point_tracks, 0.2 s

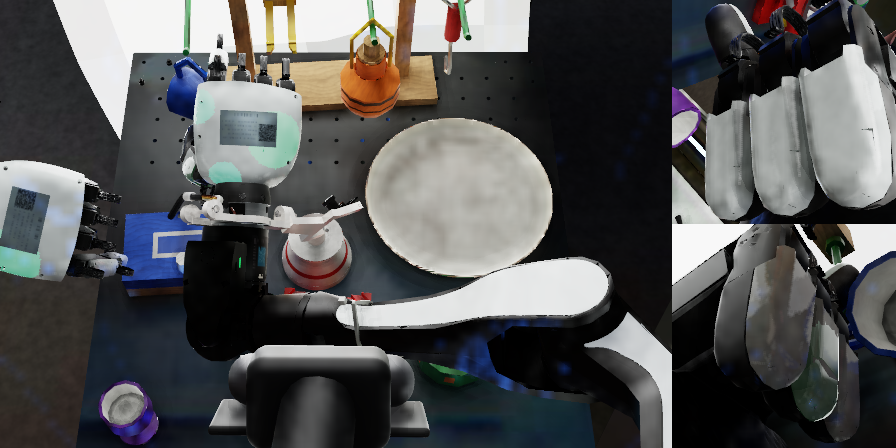R -122 -119 875, -48 -43 76, -31 90 30, 46, tips 21 103 77, 25 34 85, 22 75 6, 41 72 -3, 58 70 -12. L -251 24 843, 5 53 85, 99 10 -12, 74, tips 24 -120 80, 27 -24 89, 13 -78 8, 31 -76 -3, 47 -74 -14. Camera 859, -1 -48 -87
0: (262.8, 146.3, 0.783)
1: (220.2, 69.7, 0.865)
2: (202.0, 133.6, 0.885)
3: (0.021, 0.103, 0.077)
4: (0.025, 0.034, 0.085)
5: (0.022, 0.075, 0.006)
6: (0.041, 0.072, -0.003)
7: (0.058, 0.070, -0.012)
10: (25.1, 176.7, 0.741)
11: (116.7, 255.1, 0.837)
12: (21.7, 244.5, 0.848)
13: (0.024, -0.120, 0.080)
14: (0.027, -0.024, 0.089)
15: (0.013, -0.078, 0.008)
16: (0.031, -0.076, -0.003)
17: (0.047, -0.074, -0.014)

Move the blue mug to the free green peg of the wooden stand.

0: (256.9, 146.8, 0.782)
1: (211.9, 77.0, 0.865)
2: (197.8, 126.8, 0.881)
10: (25.2, 176.8, 0.741)
11: (119.9, 255.6, 0.837)
12: (18.6, 244.2, 0.849)
